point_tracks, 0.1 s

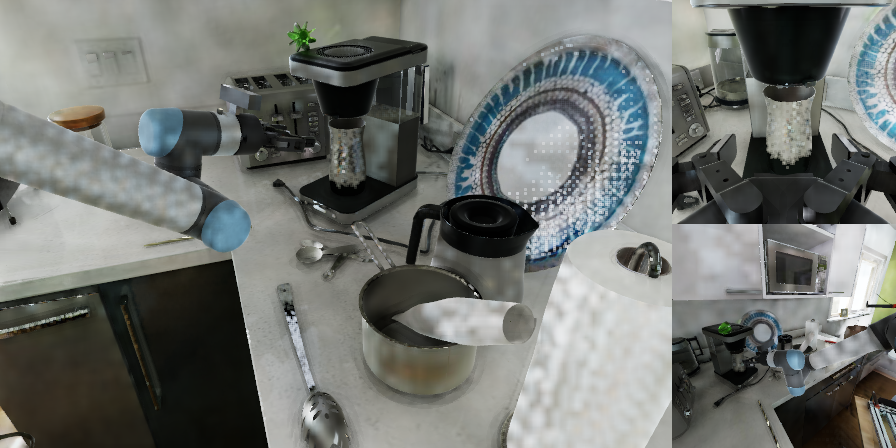R -78 -176 926, 71 -11 70, 68 37 -63, 85. Camera 534, -3 -85 -52
0: (246.5, 134.5, 0.842)
1: (281.1, 129.6, 0.959)
2: (314.1, 143.0, 0.893)

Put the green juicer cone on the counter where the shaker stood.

0: (212.9, 73.7, 0.811)
1: (258.2, 82.9, 0.926)
2: (284.9, 94.9, 0.853)
